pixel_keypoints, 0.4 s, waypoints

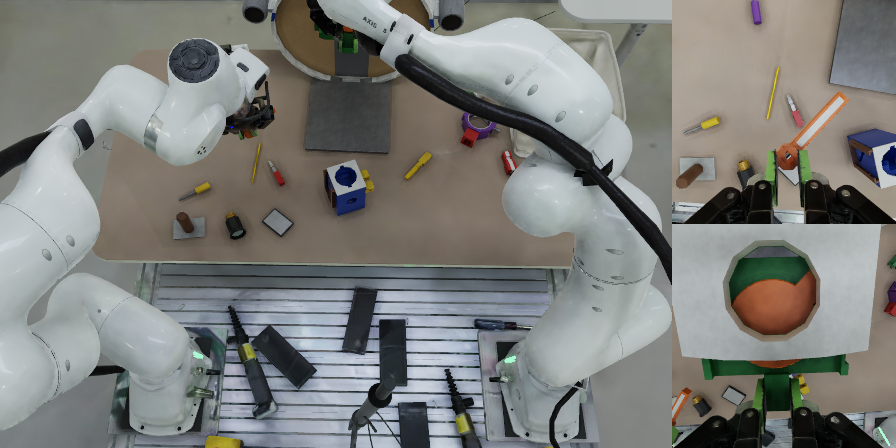R 22 -342 1062, 2 34 94, 100 5 -4, 20. L -174 -184 1109, 5 11 99, 99 -14 -3, 20. Camera 1165, -1 -42 -91

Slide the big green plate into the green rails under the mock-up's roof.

R513153507507220506518220507 L398333500416359500407362500
